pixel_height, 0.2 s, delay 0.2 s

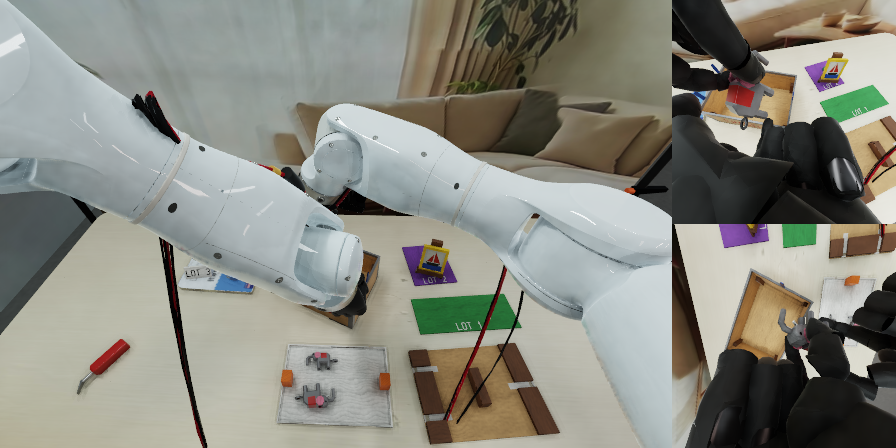R -12 467 398, 38 82 -42, 58 -57 -59, 24, tips -5 -136 191, -4 -167 189, -20 -127 109, -5 -129 101, 11 -125 93. L -7 481 367, -22 38 90, 58 79 -19, 73, tips -49 89 193, -44 174 193, -33 122 110, -15 126 104, -3 128 97. Camera 704, -1 70 72, 100 1 0

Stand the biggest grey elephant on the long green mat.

R345255227503506505485t500500500i500500500m500500500r500500500l500500500 L335288222489489491503t500500500m500500500
